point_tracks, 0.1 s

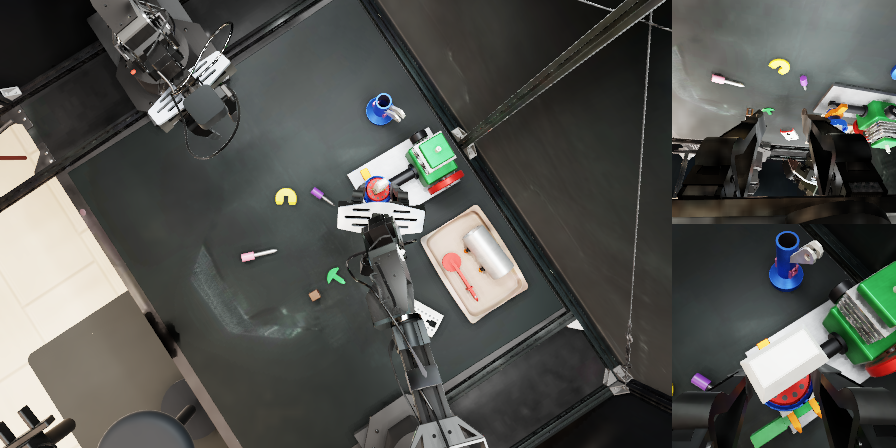R 79 -67 940, 4 -52 85, 100 5 -1, 45. L -193 -171 865, 39 46 80, 72 -69 4, 32. Camera 1059, 0 -4 -100
0: (380.7, 220.9, 0.838)
1: (361.1, 187.2, 0.941)
2: (395.5, 189.0, 0.940)
10: (179.3, 77.3, 0.770)
11: (235.1, 115.0, 0.866)
12: (213.0, 135.5, 0.864)

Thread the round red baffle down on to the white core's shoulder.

0: (380.2, 221.1, 0.844)
1: (372.8, 188.4, 0.947)
2: (383.3, 189.0, 0.947)
10: (179.3, 77.2, 0.769)
11: (235.3, 114.7, 0.866)
12: (212.7, 135.8, 0.864)
